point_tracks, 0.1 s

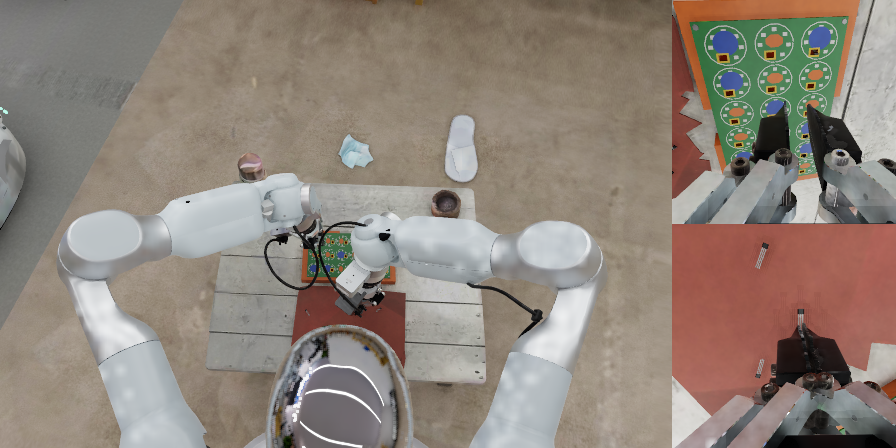R 53 201 1313, -8 57 82, -78 -55 30, 1. L -33 41 1335, 23 30 93, 3 -95 30, 13. Camera 1602, -1 -46 -89
0: (364.9, 285.2, 1.215)
1: (362.2, 312.8, 1.309)
2: (354.9, 307.4, 1.316)
10: (308.1, 226.5, 1.223)
11: (322.4, 234.8, 1.339)
12: (321.9, 248.0, 1.330)

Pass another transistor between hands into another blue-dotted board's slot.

0: (371.6, 270.6, 1.212)
1: (364.1, 301.8, 1.301)
2: (357.4, 296.5, 1.307)
10: (311.3, 240.8, 1.193)
11: (329.7, 246.1, 1.307)
12: (330.3, 259.8, 1.297)
